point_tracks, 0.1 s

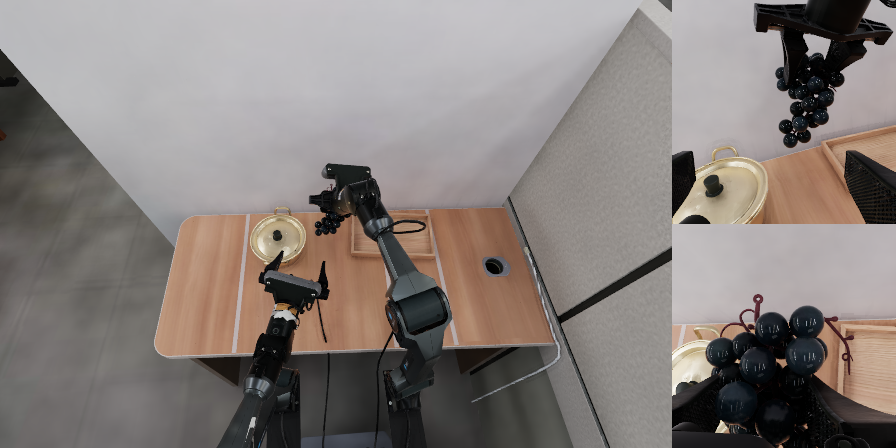R -3 -53 932, -25 2 97, 97 6 25, 51. L -82 91 857, 20 -74 64, 97 25 0, 100. Camera 981, 0 -55 -84
0: (347.8, 200.2, 0.816)
1: (321.9, 202.9, 0.923)
2: (347.7, 204.8, 0.941)
10: (288.3, 305.1, 0.780)
11: (326.0, 267.7, 0.857)
12: (278.5, 255.2, 0.857)

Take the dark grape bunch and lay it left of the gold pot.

0: (343.3, 199.5, 0.803)
1: (324.7, 201.1, 0.915)
2: (336.0, 202.1, 0.923)
10: (291.0, 300.4, 0.779)
11: (330.1, 263.7, 0.852)
12: (282.9, 249.8, 0.855)
